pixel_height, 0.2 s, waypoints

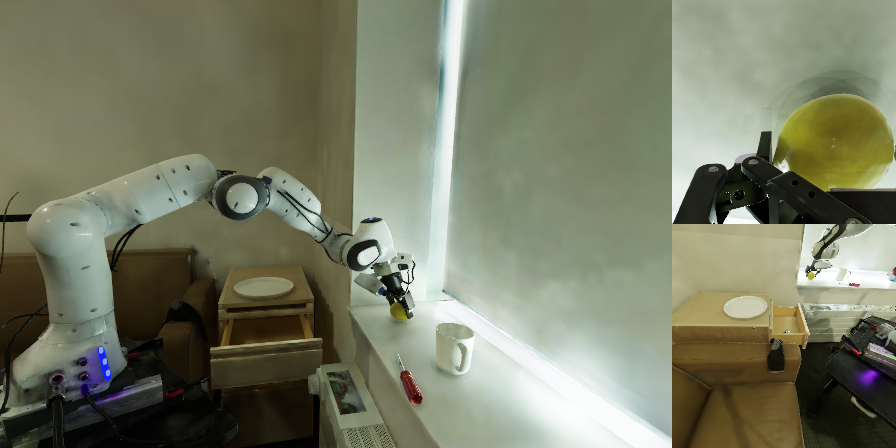R 229 445 1056, 34 93 16, -44 0 90, 87. Camera 520, 0 14 99, 100 -2 0

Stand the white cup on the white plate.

R397298129500500500501
